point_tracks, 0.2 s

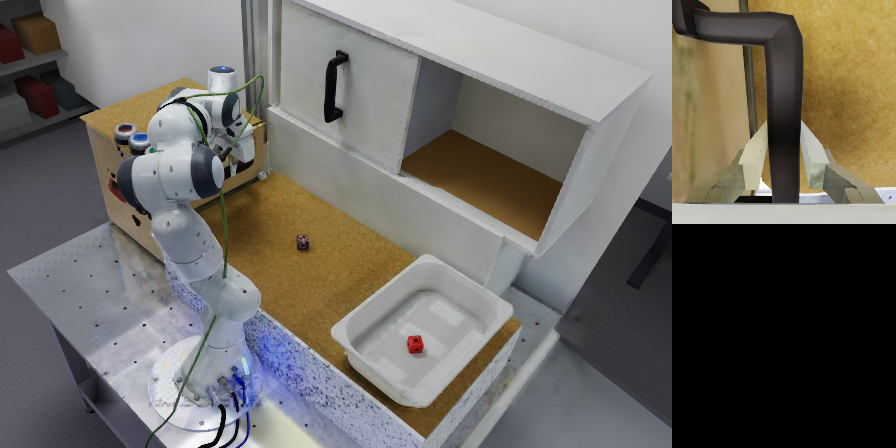R -327 -164 1742, -6 76 65, 74 47 -48, 30. Camera 1177, 6 -76 -65
0: (227.1, 137.2, 1.664)
1: (224.5, 167.2, 1.754)
2: (235.0, 174.1, 1.730)

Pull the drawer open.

0: (236.1, 142.3, 1.644)
1: (236.1, 174.6, 1.727)
2: (240.4, 177.4, 1.717)
